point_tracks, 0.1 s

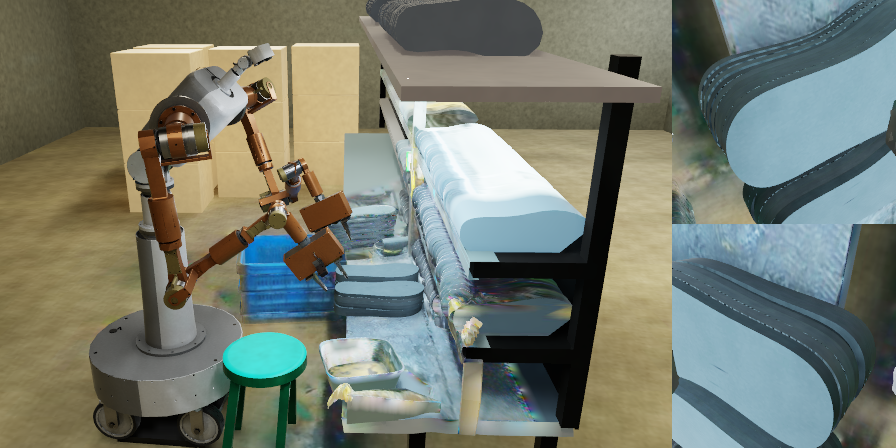R -5 168 1758, 56 75 37, -83 53 18, 66. L 14 54 2006, 43 89 13, 86 -36 -36, 66. Camera 892, 0 -94 -34
0: (311.3, 251.1, 1.714)
1: (346.5, 273.2, 1.750)
2: (322.5, 288.1, 1.766)
10: (324.5, 208.3, 1.990)
11: (351.1, 235.5, 1.990)
12: (329.1, 244.6, 2.022)

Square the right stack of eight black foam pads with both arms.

done
